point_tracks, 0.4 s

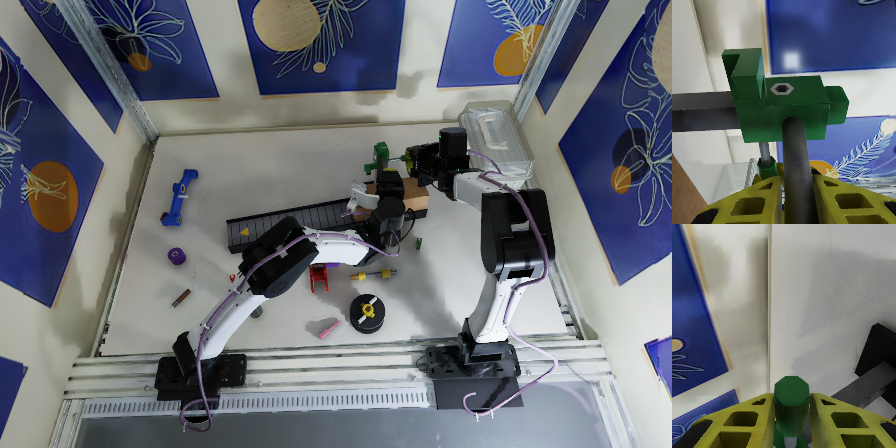R 194 -175 1044, -41 -34 85, 13 90 42, 16. L 134 -128 994, 6 -85 52, -2 -52 -85, 13. Camera 941, -3 -53 -85
0: (437.3, 168.0, 0.943)
1: (408.6, 151.6, 1.037)
2: (409.2, 164.6, 1.052)
10: (389.3, 213.0, 0.931)
11: (389.6, 169.1, 0.980)
12: (388.4, 177.4, 1.008)

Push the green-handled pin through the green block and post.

0: (436.6, 165.0, 0.933)
1: (408.1, 149.5, 1.027)
2: (408.4, 156.8, 1.037)
10: (389.3, 213.0, 0.931)
11: (389.3, 170.8, 0.985)
12: (388.6, 175.8, 1.002)
